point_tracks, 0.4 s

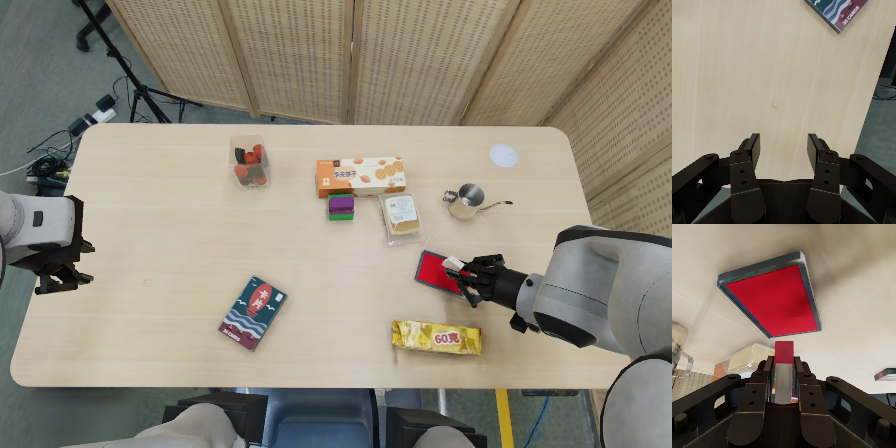R 271 103 810, -61 -21 77, -63 72 -30, 17. L -438 67 628, -2 35 94, 17 92 -34, 45. Camera 872, 1 -37 -93
0: (509.2, 288.4, 0.718)
1: (461.3, 263.8, 0.816)
2: (452.6, 276.3, 0.805)
10: (30.0, 242.0, 0.515)
11: (82.2, 281.2, 0.617)
12: (84.5, 245.1, 0.639)

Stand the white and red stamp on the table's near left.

0: (505.2, 288.5, 0.755)
1: (457.5, 268.3, 0.850)
2: (453.1, 275.0, 0.844)
10: (-6.8, 244.2, 0.509)
11: (51.4, 285.5, 0.608)
12: (56.2, 248.8, 0.632)
